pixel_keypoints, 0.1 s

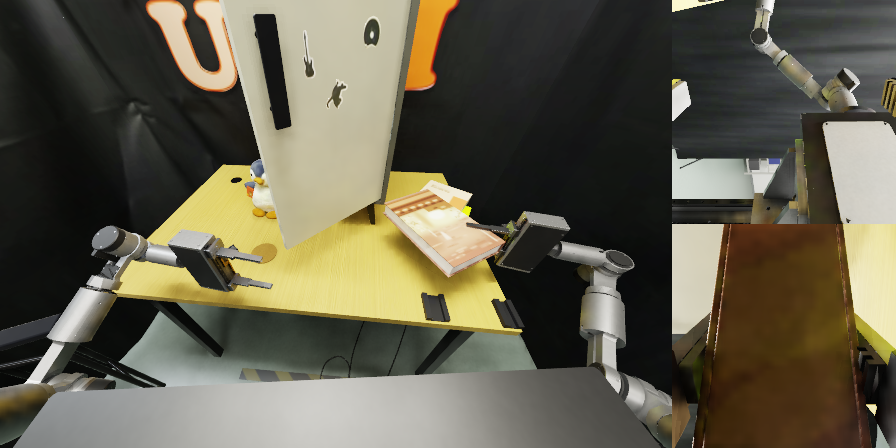R 358 22 590, -94 -21 28, 3 75 67, 41. L -162 107 475, 98 14 -16, -1 -73 -68, 92. Base. Head -2 42. Camera 577, -1 -74 -67

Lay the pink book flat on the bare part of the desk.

R681528495631511512628519466 L379559503420548502433594502
